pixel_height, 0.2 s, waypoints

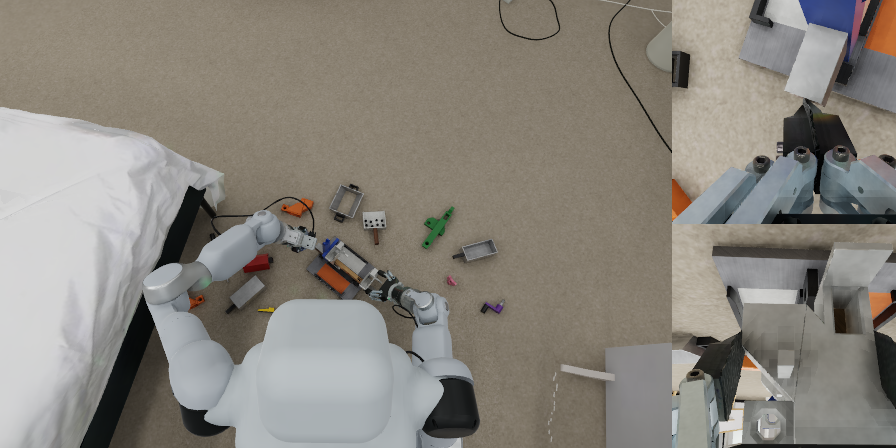R 121 1425 306, -57 68 46, -63 0 -78, 69. L -75 1421 435, 49 87 8, -31 26 -91, 0. Camera 1495, 0 94 34, 100 0 0

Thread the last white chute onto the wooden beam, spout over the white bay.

R366277070500500500487 L315245073500499501501
